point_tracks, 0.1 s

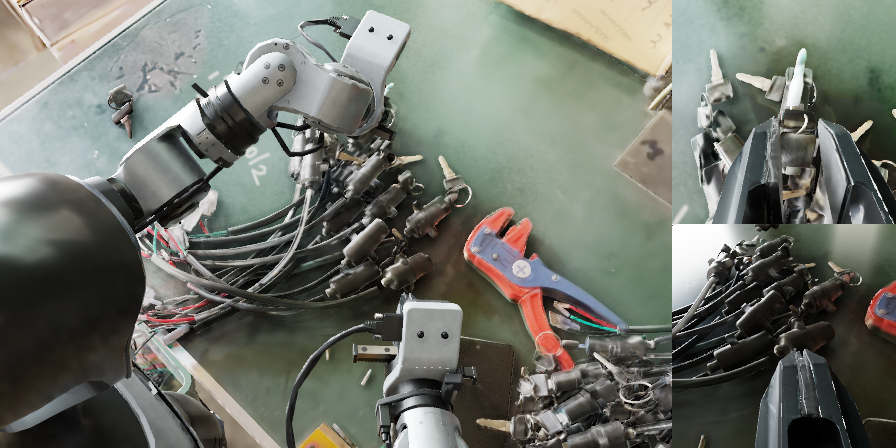R 69 77 732, -3 -67 74, 100 4 8, 0. L 38 -126 834, 24 -10 97, 89 42 -18, 20. Camera 758, 0 -45 -90
0: (422.1, 411.1, 0.643)
1: (397.7, 304.1, 0.731)
2: (418.2, 304.8, 0.733)
10: (346.2, 102.8, 0.718)
11: (387.6, 116.1, 0.830)
12: (354.4, 101.7, 0.837)

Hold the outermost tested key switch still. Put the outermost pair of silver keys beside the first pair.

0: (422.0, 411.0, 0.643)
1: (397.6, 304.0, 0.731)
2: (418.2, 304.6, 0.732)
10: (332.1, 97.2, 0.710)
11: (379.5, 106.1, 0.819)
12: (364.1, 97.3, 0.824)
